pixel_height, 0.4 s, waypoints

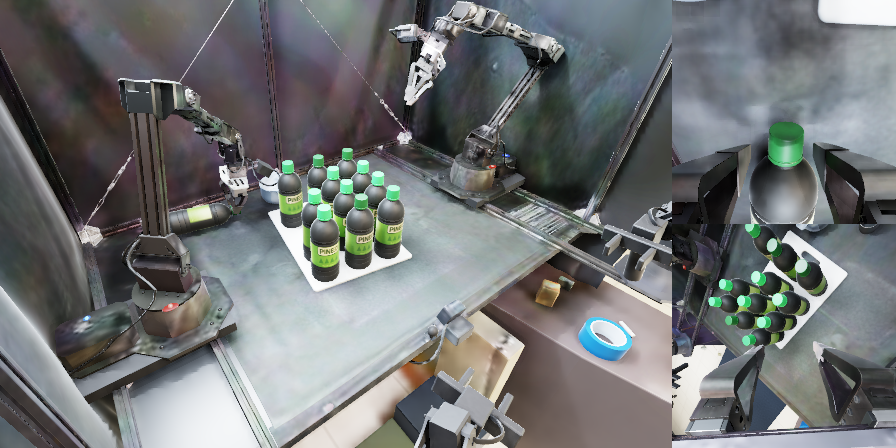R 182 258 885, -52 82 -25, 29 44 85, 56. L -299 560 861, -10 99 -6, 48 0 -88, 52. Camera 604, 0 59 81, 100 0 0

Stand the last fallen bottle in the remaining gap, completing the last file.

R409099346500500500499 L234207042500500500491
